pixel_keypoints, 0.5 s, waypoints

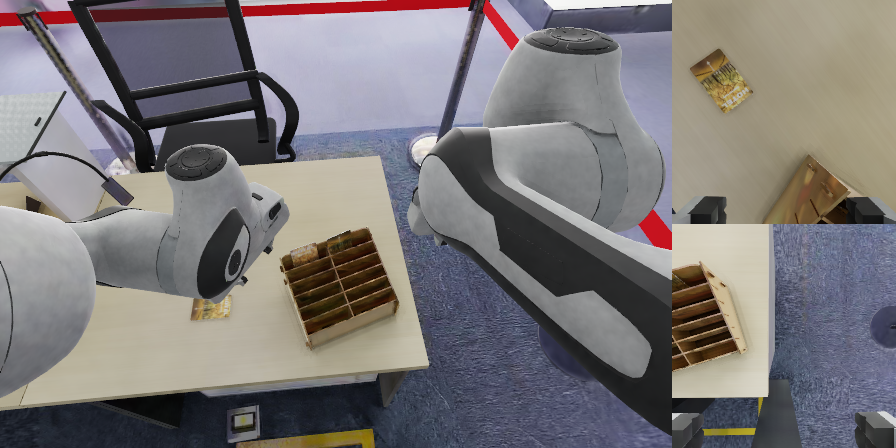R 201 16 516, 3 59 80, 100 -9 3, 78. L -151 72 648, 4 51 86, 54 -73 42, 61. Camera 739, -1 -59 -81

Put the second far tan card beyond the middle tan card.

L454504486478529489438563503
